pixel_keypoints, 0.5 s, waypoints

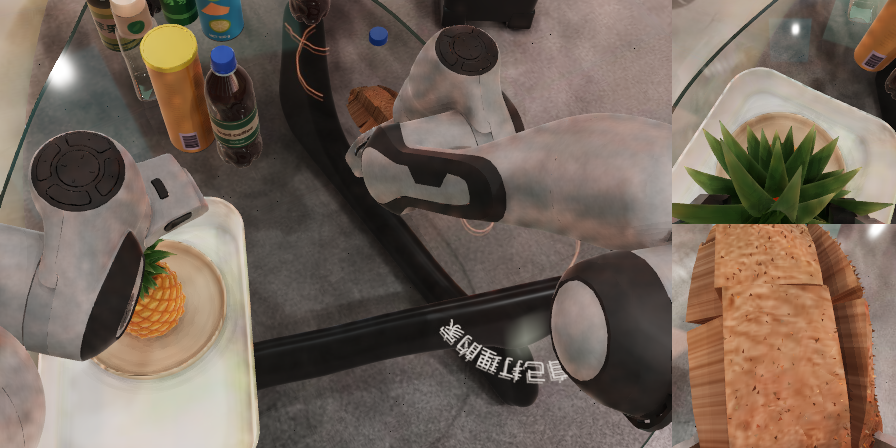R 98 -106 1135, -15 29 95, 85 -44 27, 52. L -236 29 888, -14 25 96, 85 -47 25, 46. Camera 1001, 0 -46 -89

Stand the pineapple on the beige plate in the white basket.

R584337514547406514587374511 L273494502313516501263555502
